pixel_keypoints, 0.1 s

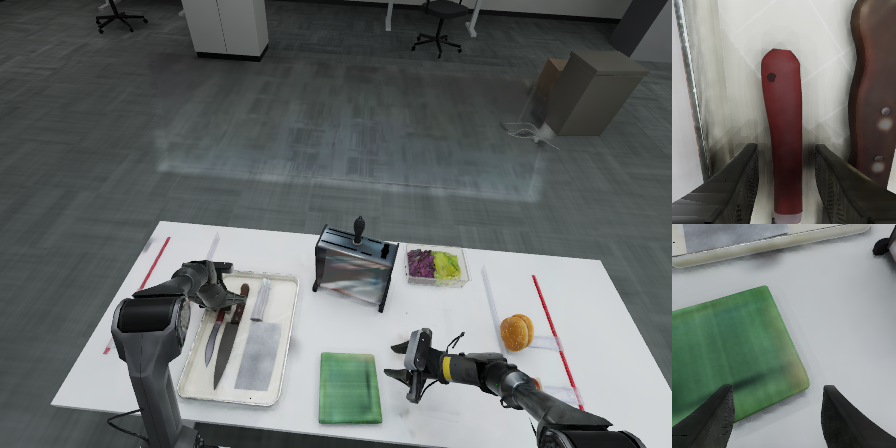R 133 321 771, -75 17 64, 37 -69 62, 50. L -327 242 945, -2 59 81, 100 6 -1, 32. Camera 897, 3 -66 -75

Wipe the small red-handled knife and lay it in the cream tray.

R604711497551727493559680499 L375599500397627500376624500
